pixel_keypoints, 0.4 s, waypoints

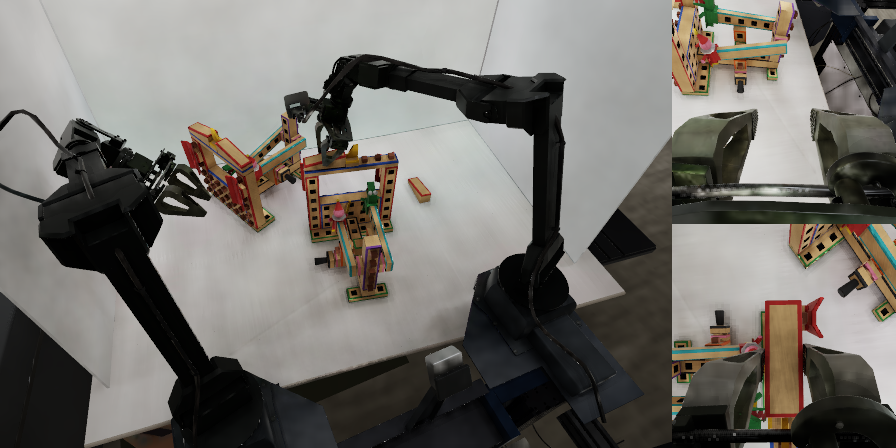R -27 -154 887, -27 65 71, -16 -75 64, 31. L -245 -38 711, 79 47 41, 7 59 -81, 44. Camera 828, -1 -65 -76

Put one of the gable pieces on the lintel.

R503336505489408516488399493 L302418499363485497370454503
